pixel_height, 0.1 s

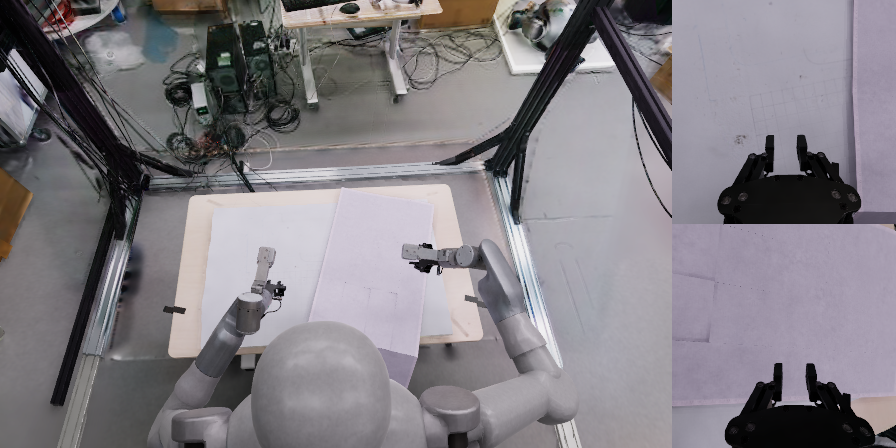R 248 1175 524, -46 81 36, 13 -34 93, 23. L -188 1163 433, 8 80 59, 99 1 -14, 23. Camera 1293, 0 88 48, 100 0 0

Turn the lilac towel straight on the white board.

R417256119501483492499 L275285129496501503499
